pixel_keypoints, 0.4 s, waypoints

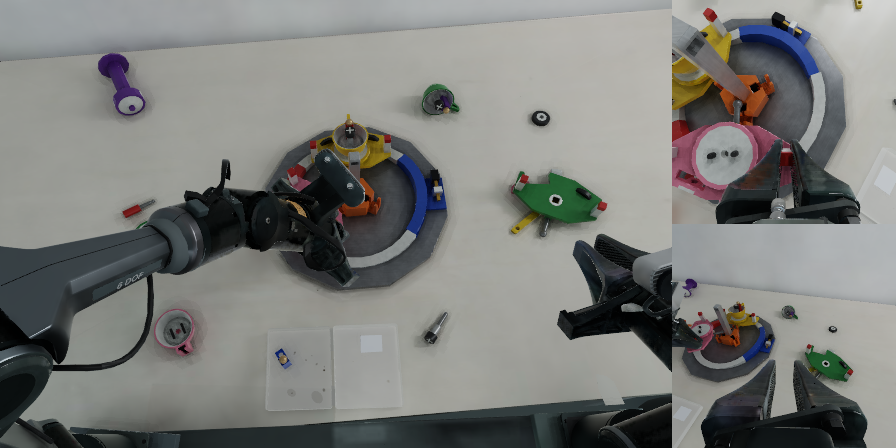R 267 28 500, -26 -59 77, 95 -28 11, 18. L 2 13 678, 44 9 90, 57 75 -35, 10. Camera 695, -4 -43 -90

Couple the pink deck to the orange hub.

R851672499743546499772532499 L457513522504530521496515516
